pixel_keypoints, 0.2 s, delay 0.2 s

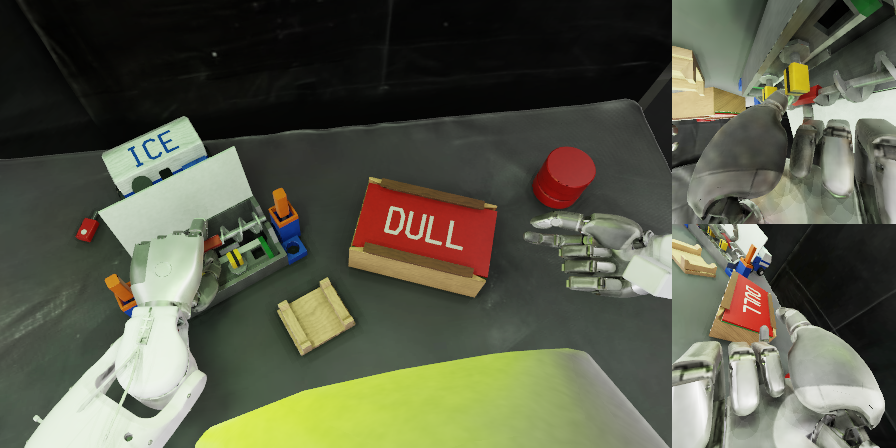R 269 8 722, -96 -22 16, -2 -51 -86, 26, tips -47 -76 198, -44 -110 198, -25 -78 96, -5 -80 91, 14 -87 81. L -190 32 788, 5 -18 98, -38 -91 -15, 14, tips -43 83 193, -43 105 193, -26 76 99, -5 79 94, 13 84 83. Camera 784, 0 -44 -90

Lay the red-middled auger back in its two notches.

R789539500692522503703495497t500500500i500500500r500500500 L347568515371528514376546511t500499500i500500500r500500500
